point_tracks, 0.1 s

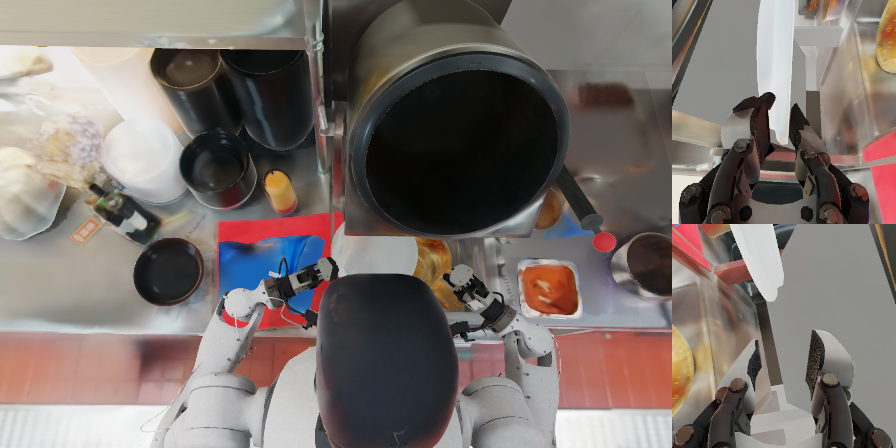R 287 127 1071, -74 -65 14, 20 -42 -88, 41. L -5 113 1090, 93 -37 7, 6 31 95, 12. Camera 1256, 1 -33 -94
0: (488.4, 306.9, 1.054)
1: (445.2, 278.2, 1.097)
2: (455.9, 270.4, 1.044)
10: (290.2, 285.9, 1.082)
11: (334.5, 269.7, 1.105)
12: (333.7, 267.0, 1.075)

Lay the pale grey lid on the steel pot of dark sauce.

0: (481.6, 307.6, 1.055)
1: (437.1, 281.5, 1.099)
2: (445.7, 274.6, 1.045)
10: (290.1, 285.7, 1.081)
11: (334.3, 268.9, 1.098)
12: (333.8, 267.2, 1.079)
